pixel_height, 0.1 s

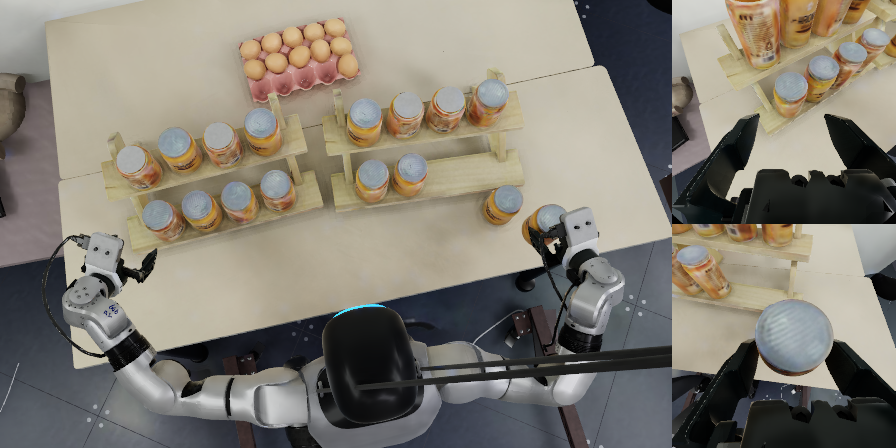R 386 1107 274, -27 62 74, 94 0 34, 64. L -357 1097 232, 26 62 74, 95 -1 -32, 74. Camera 1270, 0 97 24, 100 0 0

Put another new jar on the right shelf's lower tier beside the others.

R544221164500497500458 L133246172500500500501
